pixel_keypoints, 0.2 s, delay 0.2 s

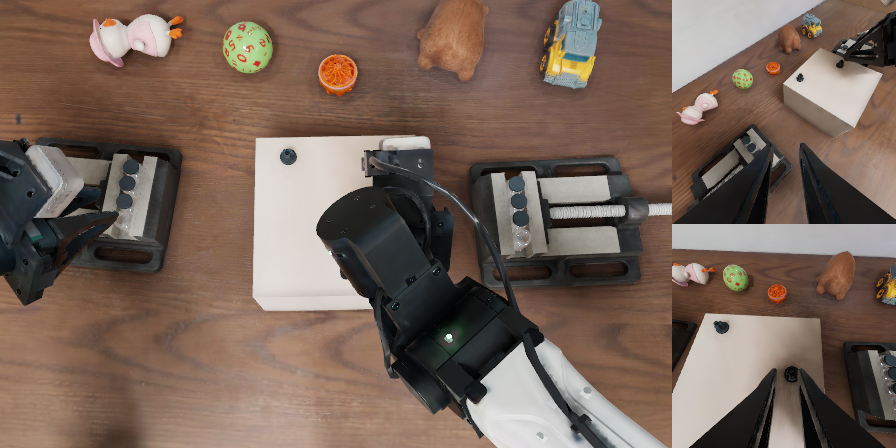R 49 -25 597, -6 -52 85, 100 -5 4, 21. L -220 -14 534, 61 -31 73, 64 74 -21, 26. Camera 712, -1 -27 -96

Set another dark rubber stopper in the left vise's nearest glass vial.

R565559538527469536570465535 L131546500277508499247447501
